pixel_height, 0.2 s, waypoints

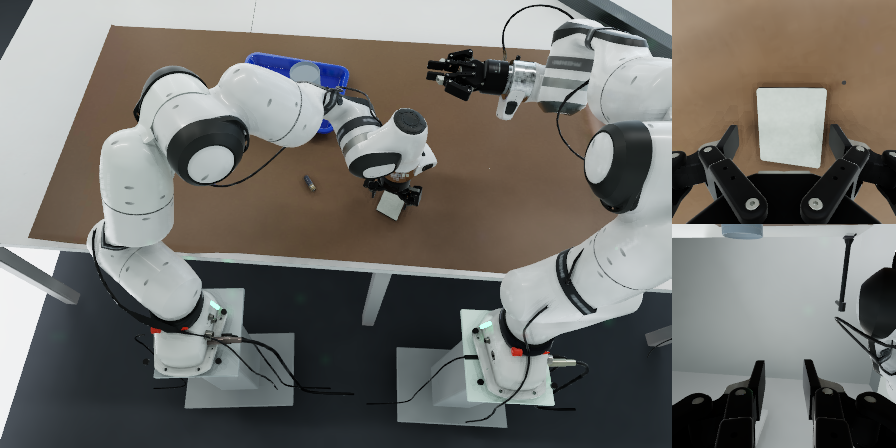R 231 765 775, -99 0 15, -15 1 -99, 30. L 158 1062 597, 0 100 2, 92 1 -40, 87. Camera 1073, 1 90 44, 100 -1 0

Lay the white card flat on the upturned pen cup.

R433070309499499501500 L392203006497501500501
